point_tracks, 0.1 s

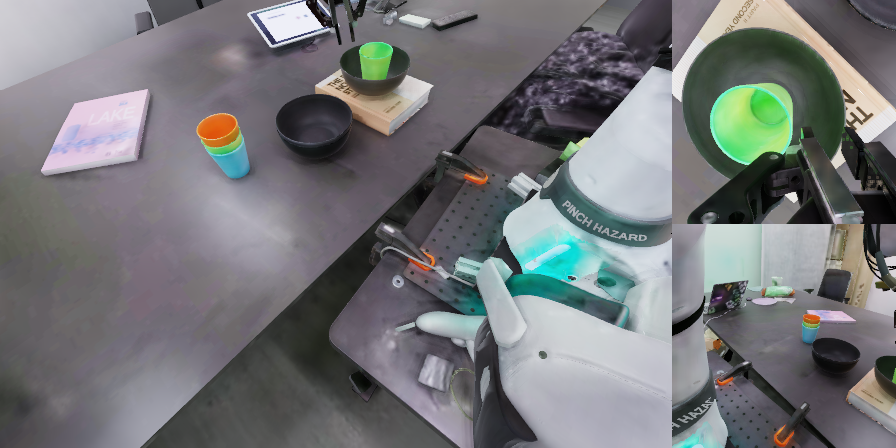R 22 -427 640, 23 55 80, -97 12 20, 27. Camera 472, -5 -54 -84
0: (332.7, -31.8, 0.544)
1: (355.9, 33.0, 0.635)
2: (335.6, 38.3, 0.645)

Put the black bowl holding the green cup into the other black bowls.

0: (320.1, -1.5, 0.585)
1: (347.8, 51.9, 0.676)
2: (327.6, 58.5, 0.690)
